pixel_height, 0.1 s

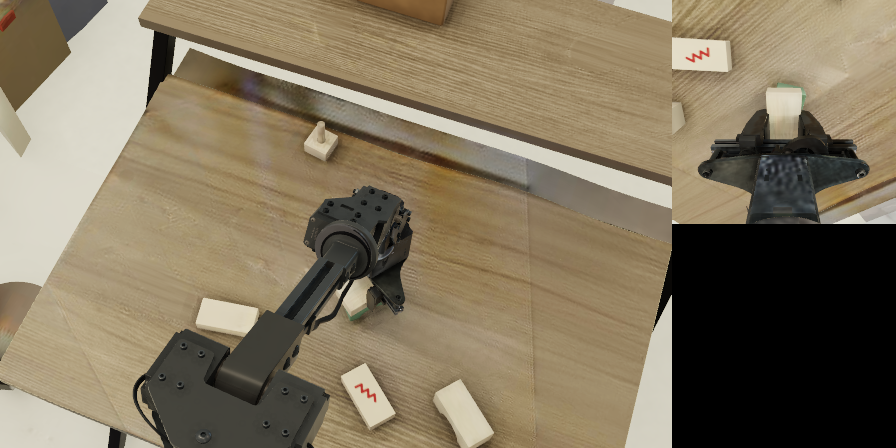R 33 792 334, 0 100 -1, -54 1 84, 29. Camera 847, 0 89 45, 100 0 0

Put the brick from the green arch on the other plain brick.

R331283066504522499487
